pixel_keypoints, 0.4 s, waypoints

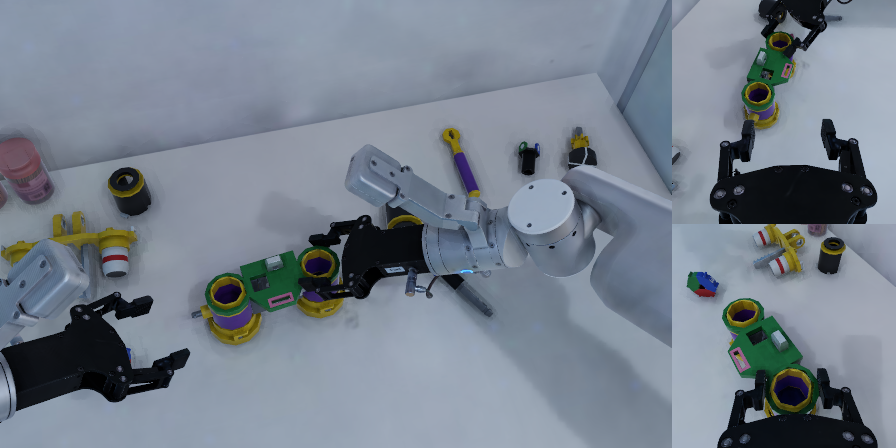R -17 42 762, -85 13 51, 19 -83 53, 48. L -167 101 629, 68 -15 72, 62 65 -44, 60. Camera 744, 0 -54 -84

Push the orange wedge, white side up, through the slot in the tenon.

R582537501477606495492510506 L187727501343716499296616502
